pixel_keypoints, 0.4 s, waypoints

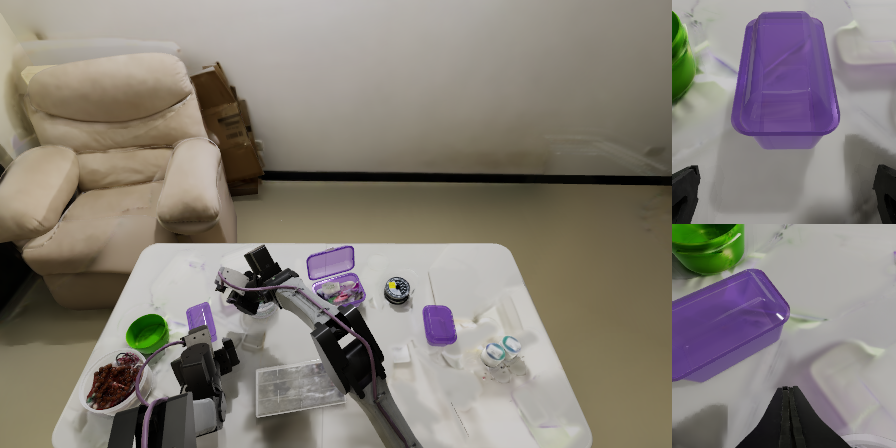R -286 208 936, -78 35 52, 12 -74 67, 0. L -331 320 874, -35 -19 92, 91 -30 29, 89. Camera 911, 0 -68 -73

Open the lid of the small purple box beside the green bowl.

R422603507392628501394618501 L372729500395674501348701499
